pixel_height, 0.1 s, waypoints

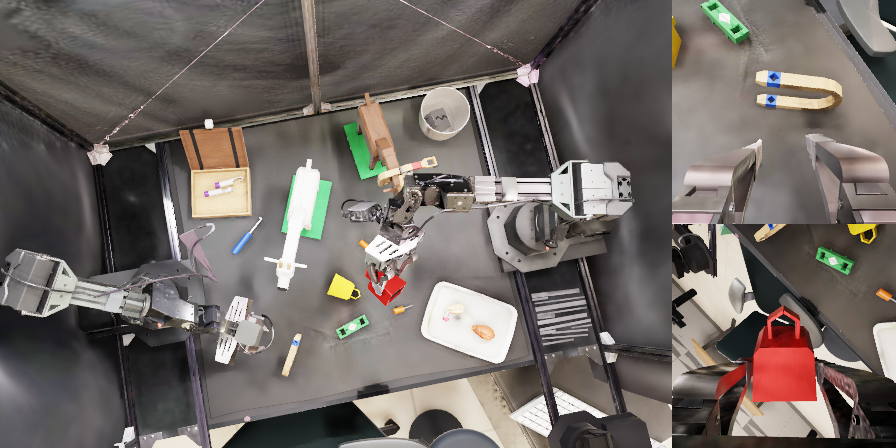R 108 1039 42, -17 68 -71, 62 64 45, 50. L -167 1262 -77, 58 77 -26, -27 -12 -96, 34. Camera 1346, 1 99 15, 100 -1 0

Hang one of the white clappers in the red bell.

R386284307500500500490 L262321094500498501501
